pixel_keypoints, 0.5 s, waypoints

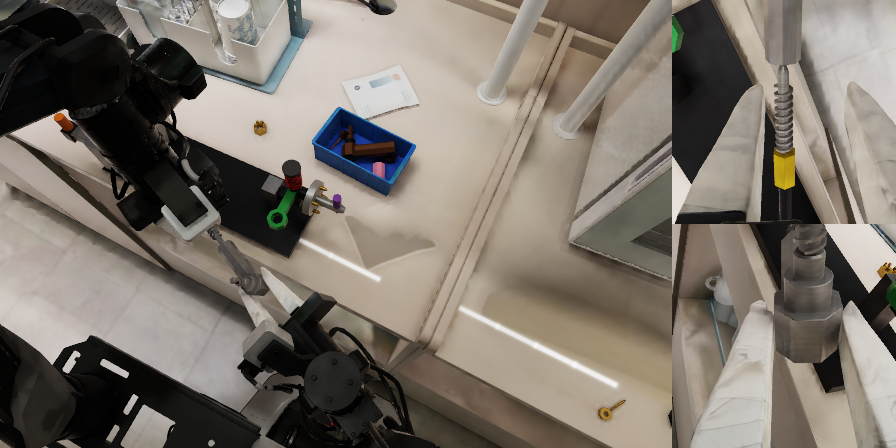R -106 82 606, -63 -64 44, 67 -73 -11, 28. L -169 1 567, 23 56 79, -75 62 -22, 39. Camera 695, 0 -39 -92

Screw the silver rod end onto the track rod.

R472685506413592503423576508 L312404500345524499385478501
